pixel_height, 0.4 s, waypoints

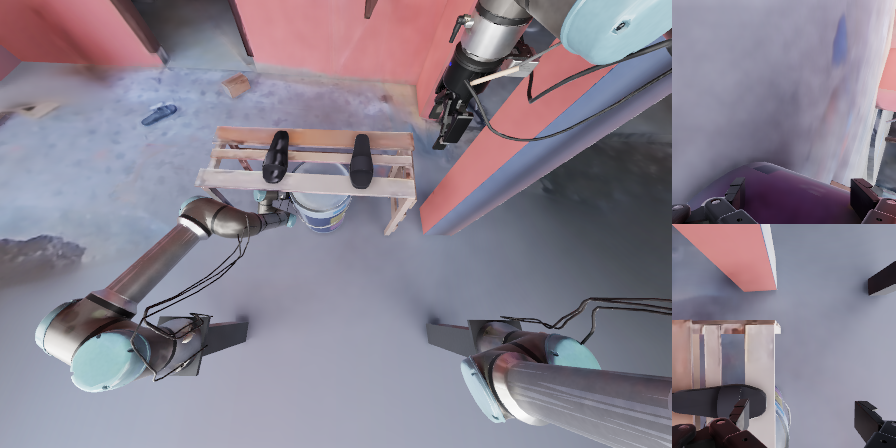R 225 368 376, -1 100 0, -7 0 -100, 88. L -172 1113 667, 76 54 36, 38 -82 42, 87. Camera 1178, 0 92 38, 100 1 0

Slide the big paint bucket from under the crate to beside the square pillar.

R435133810500500500499 L313194071500504498501
